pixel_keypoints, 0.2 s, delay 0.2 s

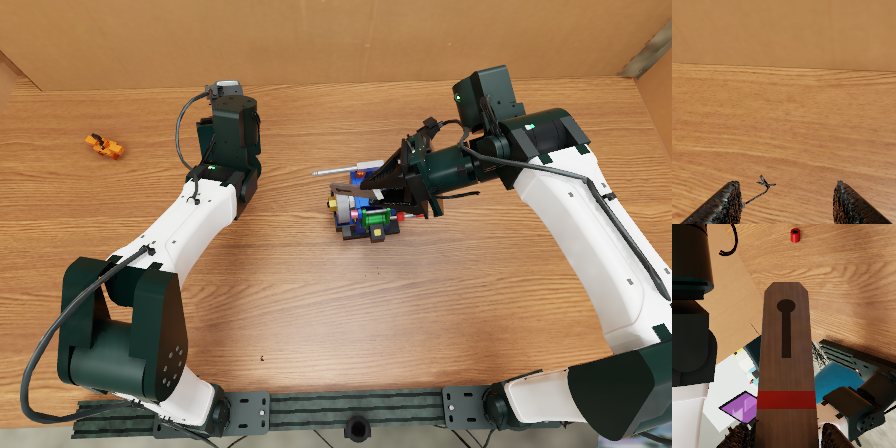R 52 -46 550, -88 23 42, 46 68 57, 22. L -214 -192 718, -38 -58 72, 92 -19 33, 33. Camera 785, 1 -37 -93

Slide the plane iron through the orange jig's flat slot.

R619416500533445512539460489 L379372546374334537346349535
